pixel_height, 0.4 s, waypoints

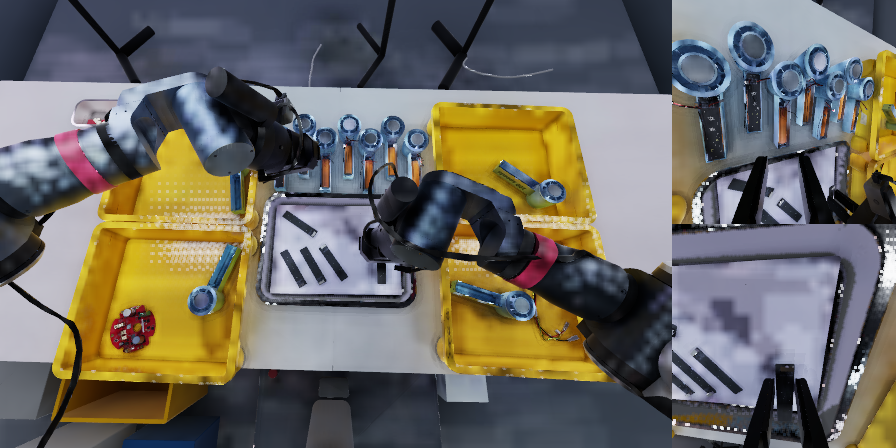R 101 580 107, -10 99 -1, 99 10 -2, 19. L -66 509 287, 39 88 27, 92 -40 -3, 28. Camera 622, 0 96 28, 100 0 0

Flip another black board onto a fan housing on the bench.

R371233105501500552481 L305176167494504440499
